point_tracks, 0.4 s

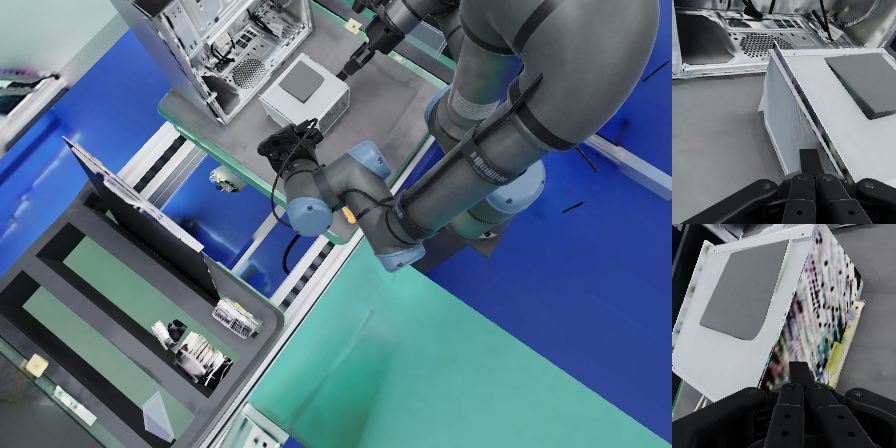R 10 -342 987, -67 50 55, 23 -56 79, 0. L -98 -208 953, -18 -65 74, 85 -48 -22, 0. Camera 1044, -1 -24 -97
0: (377.8, 40.2, 0.921)
1: (339.5, 79.1, 0.979)
2: (341.4, 76.6, 0.995)
10: (298.7, 160.4, 0.864)
11: (296.1, 129.4, 0.950)
12: (288.8, 134.1, 0.955)

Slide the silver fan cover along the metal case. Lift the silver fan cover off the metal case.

0: (377.0, 36.9, 0.923)
1: (339.8, 77.4, 0.980)
2: (341.4, 75.0, 0.996)
10: (305.0, 158.4, 0.864)
11: (299.6, 128.1, 0.950)
12: (292.5, 133.1, 0.955)
